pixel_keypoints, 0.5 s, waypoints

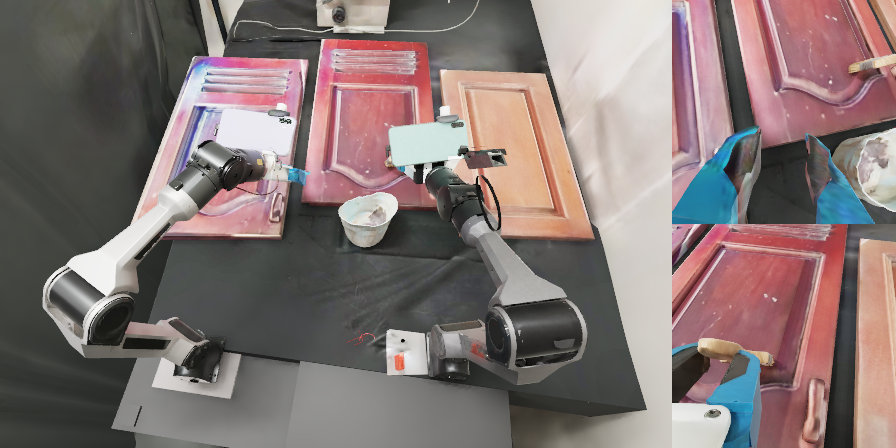R 174 -164 917, -8 -45 89, 99 -11 4, 25. L -86 -120 883, 34 -12 93, 94 16 -32, 29. Camera 883, -1 -48 -88

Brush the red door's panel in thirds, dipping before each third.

R587442491568418494576416493 L438421500474424499453420501
